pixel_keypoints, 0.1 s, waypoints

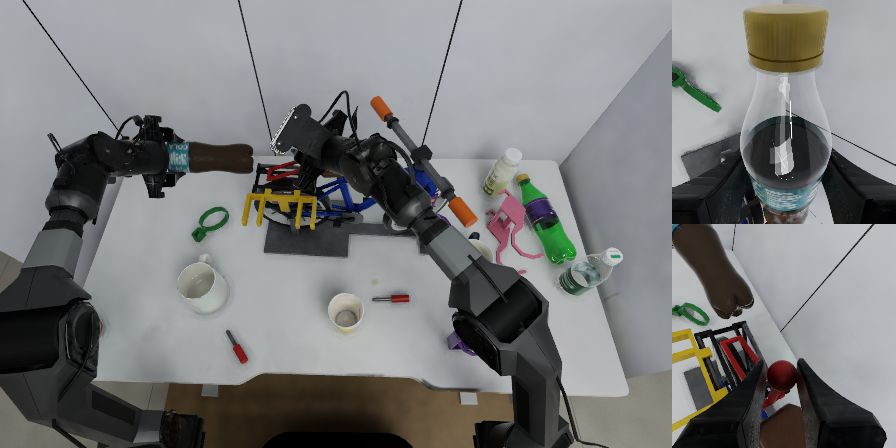R -62 -144 701, -49 -27 82, 50 -87 1, 25. L -312 -131 752, 17 -18 97, 4 -98 -19, 54. Camera 850, -1 -49 -87

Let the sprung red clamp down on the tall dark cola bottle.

R499393492462393493471367492 L302402500341376502343425499
